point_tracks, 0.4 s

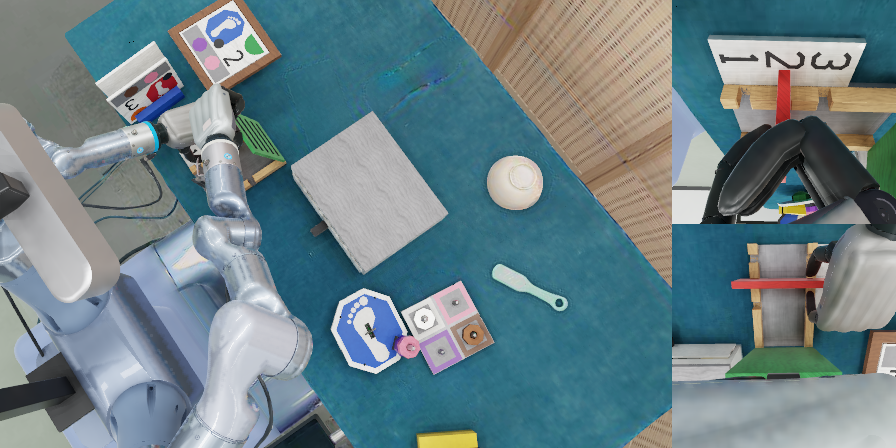R -183 -172 1050, 6 13 99, -56 -81 14, 23, tips -21 91 116, -41 109 144, -39 76 93, -50 75 74, -64 75 60. L -254 -142 1210, 30 57 76, 81 -57 12, 21, tips 10 96 118, 34 111 147, 30 71 85, 43 79 70, 57 75 56. Camera 1217, 0 -17 -99
0: (215.7, 105.9, 0.931)
1: (239.7, 137.4, 1.047)
2: (226.5, 118.1, 1.052)
3: (-0.021, 0.091, 0.116)
4: (-0.041, 0.109, 0.144)
5: (-0.039, 0.076, 0.093)
6: (-0.050, 0.075, 0.074)
7: (-0.064, 0.075, 0.060)
10: (183.8, 112.6, 1.119)
11: (220.9, 149.1, 1.213)
12: (204.2, 160.2, 1.208)
13: (0.010, 0.096, 0.118)
14: (0.034, 0.111, 0.147)
15: (0.030, 0.071, 0.085)
16: (0.043, 0.079, 0.070)
17: (0.057, 0.075, 0.056)

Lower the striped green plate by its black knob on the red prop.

0: (210.7, 111.3, 0.935)
1: (231.5, 139.4, 1.052)
2: (223.2, 127.2, 1.056)
10: (171.5, 92.7, 1.084)
11: (212.2, 130.3, 1.179)
12: (191.9, 143.9, 1.173)
13: (0.010, 0.096, 0.117)
14: (0.034, 0.110, 0.147)
